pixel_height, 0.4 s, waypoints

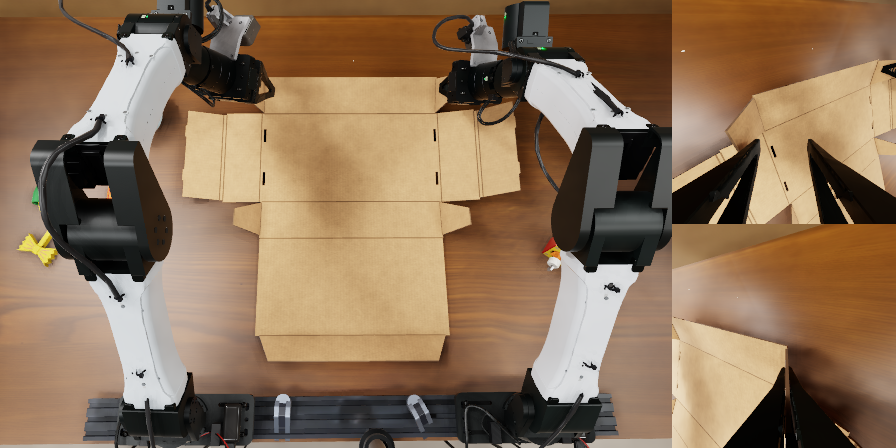R 199 731 493, -45 79 42, 89 40 21, 3. L -133 684 457, 46 84 28, 87 -37 -32, 49. Camera 788, 0 95 30, 100 0 0

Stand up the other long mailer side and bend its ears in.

R445096061525506491497 L268087120521539517510
